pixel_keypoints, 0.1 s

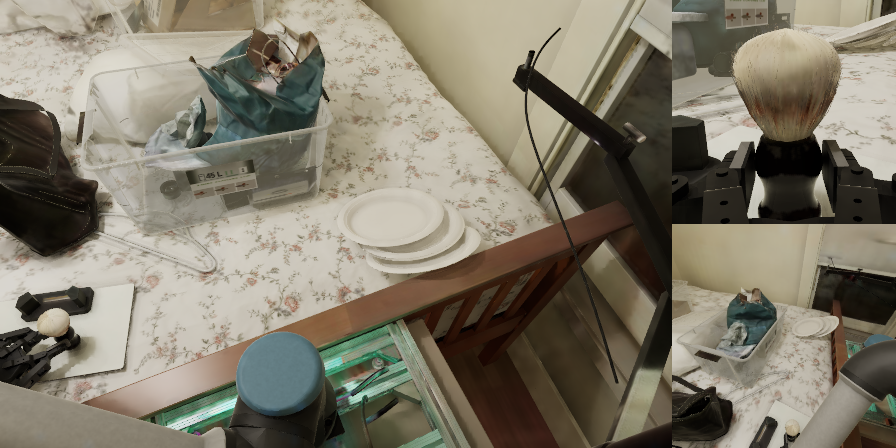R -556 228 852, 74 -45 51, 67 58 -46, 35. Camera 881, 0 -59 -80

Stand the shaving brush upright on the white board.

R153728503219667494224677513
